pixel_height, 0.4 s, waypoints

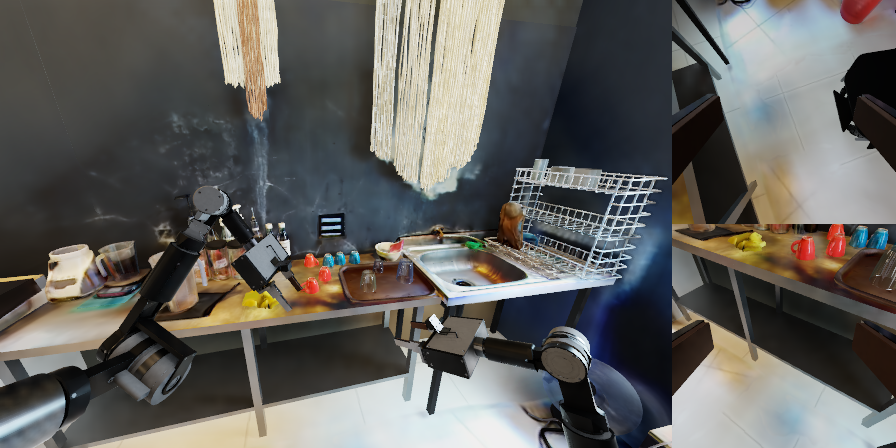R 187 460 467, -64 42 64, 71 0 71, 74. L -115 368 499, 56 82 -10, -17 0 -99, 74. Base. Head 0 19. Camera 612, 0 32 95, 100 0 0

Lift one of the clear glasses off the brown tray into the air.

R408333152500500500500 L293296245500500500500 B519496500
